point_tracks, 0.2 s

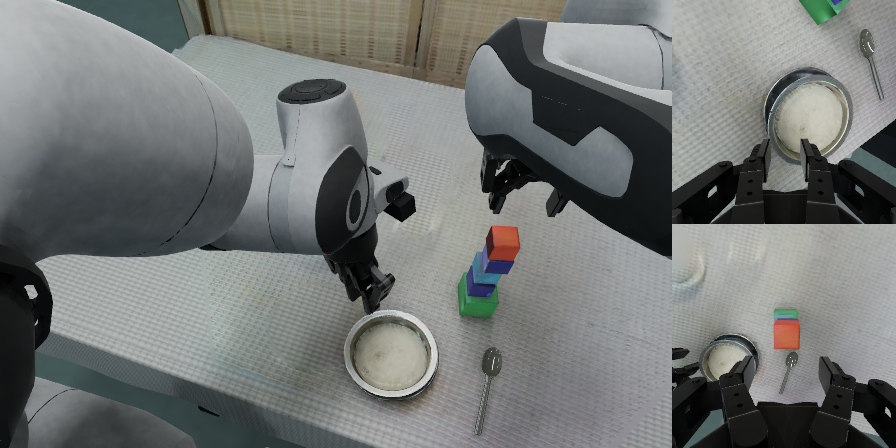R 230 -25 655, -1 56 83, 100 6 -3, 58. L 37 100 757, 19 71 68, 64 44 -63, 28. Camera 812, 1 -55 -84
0: (560.4, 134.5, 0.555)
1: (493.2, 201.4, 0.656)
2: (557.9, 205.0, 0.654)
10: (347.7, 235.9, 0.675)
11: (373.9, 304.4, 0.742)
12: (351.0, 286.5, 0.772)

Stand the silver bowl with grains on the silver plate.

done
